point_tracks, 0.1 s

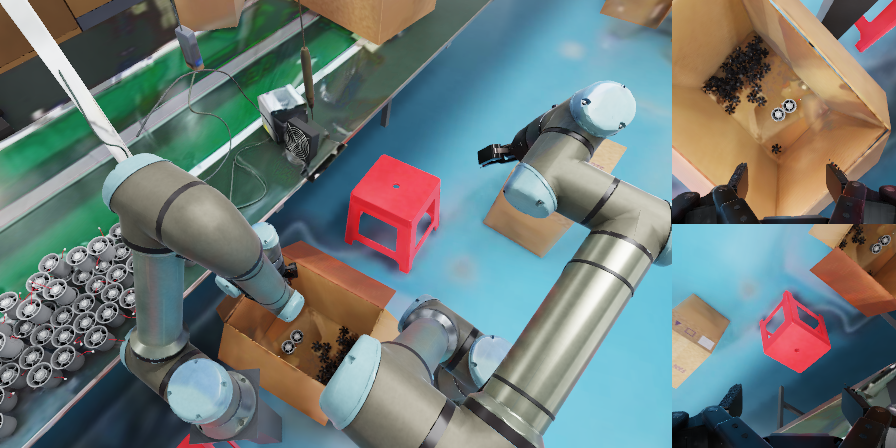R 361 -135 828, 0 6 100, -100 8 -1, 88. L -188 196 1248, 0 54 84, -96 23 -15, 72. Camera 1779, -1 -54 -84
0: (532.8, 146.1, 0.708)
1: (529.1, 159.2, 0.828)
2: (479.3, 162.9, 0.828)
10: (272.6, 268.1, 1.147)
11: (263.8, 288.2, 1.241)
12: (291.8, 280.9, 1.254)

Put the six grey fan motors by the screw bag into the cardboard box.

10: (262.5, 255.0, 1.082)
11: (254.2, 272.9, 1.184)
12: (284.0, 274.1, 1.181)
